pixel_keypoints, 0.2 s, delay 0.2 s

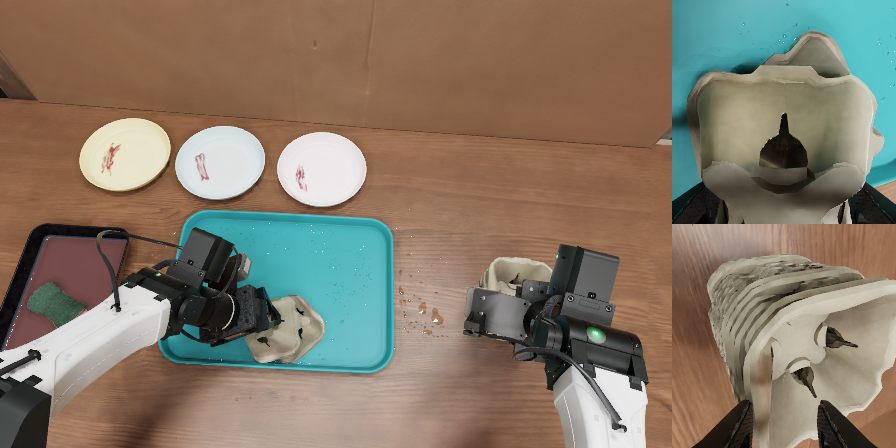R 281 128 704, 17 2 99, 13 -99 0, 32. L -125 165 798, 47 35 81, 87 -34 -36, 61. Camera 847, 2 -47 -88

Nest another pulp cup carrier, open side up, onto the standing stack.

R719658470691664475696604476 L371615474433630487414640470
